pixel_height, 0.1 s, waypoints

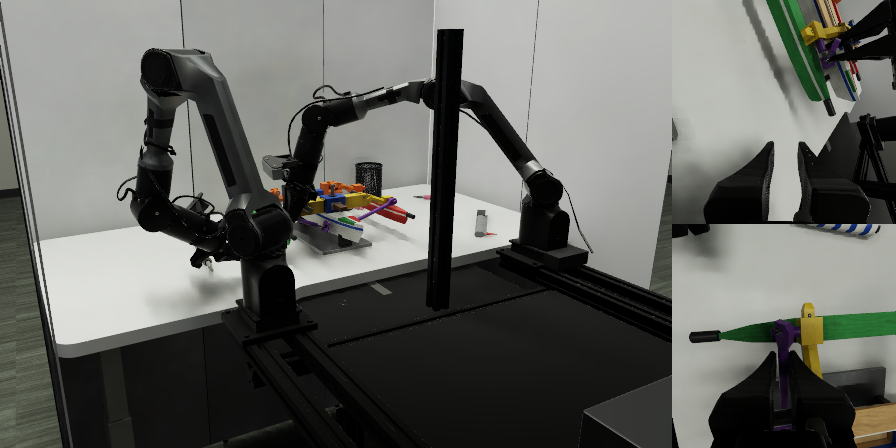R -103 359 1237, -29 96 0, -45 -14 88, 8. L -183 393 1103, 64 54 55, 68 -73 -7, 19. Camera 453, 0 29 96, 100 1 0

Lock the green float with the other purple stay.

R290214097499500500492 L245251060500502500501
